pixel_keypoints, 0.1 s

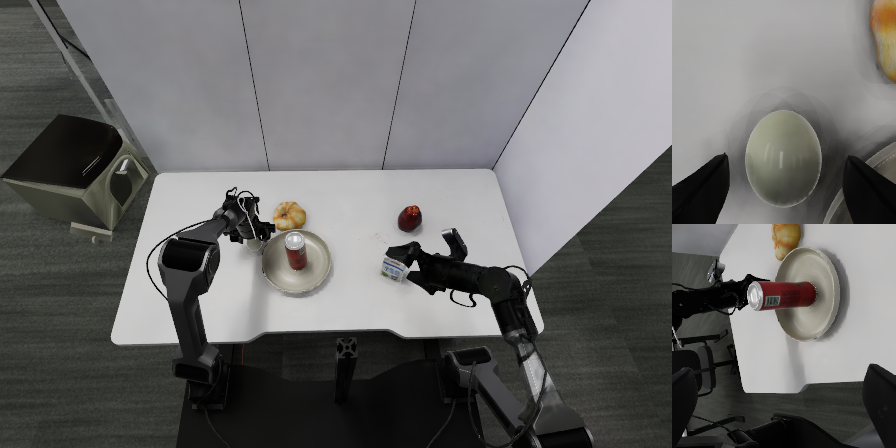R 148 88 858, -68 -10 72, 55 59 60, 92. L -248 43 1164, -4 38 92, 100 -7 7, 63. Camera 1060, 2 -54 -84

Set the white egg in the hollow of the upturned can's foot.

R615575500556540502576578498 L411500509431522508406525509
